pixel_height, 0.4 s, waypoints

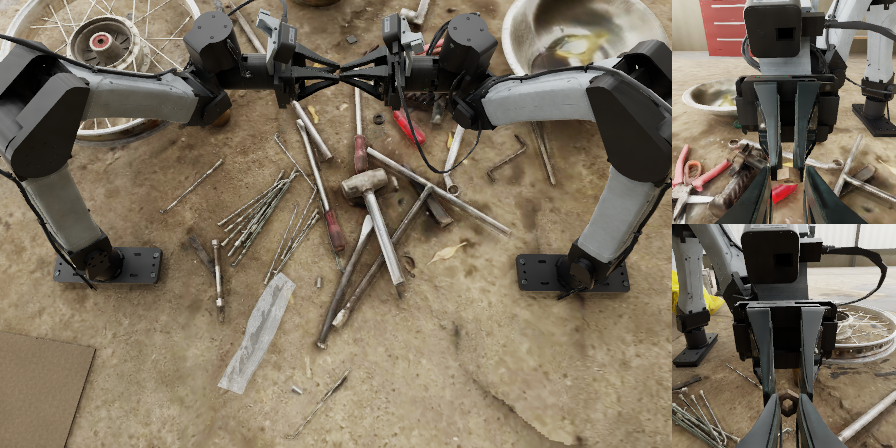R 13 564 432, -100 1 3, 3 1 100, 12. L -15 564 434, 100 1 -1, -1 -1 -100, 21. Camera 767, -1 96 29, 100 1 0

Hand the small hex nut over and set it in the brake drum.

R348073202500501500496 L331073202500500500487
